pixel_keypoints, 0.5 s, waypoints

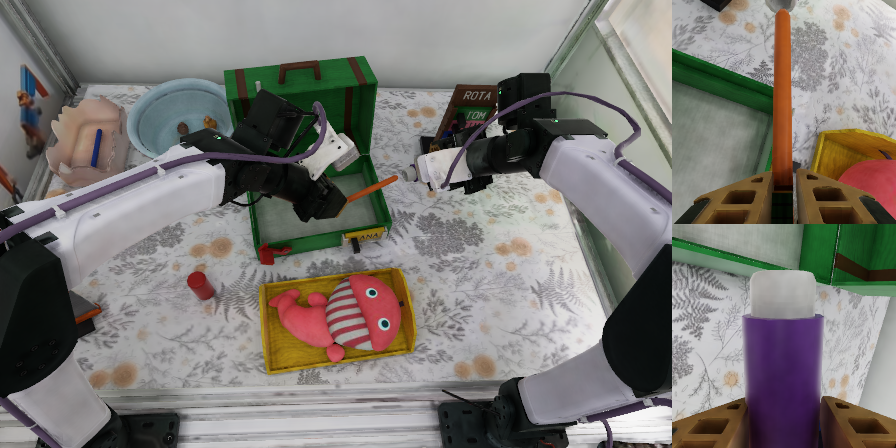R 185 -104 693, -45 -1 89, -25 -96 -14, 32. L 5 -39 642, 69 22 69, 46 60 -65, 10. Camera 702, 6 -48 -88

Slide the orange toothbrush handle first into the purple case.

R651399498599432497594397498 L449432485508472496500460491
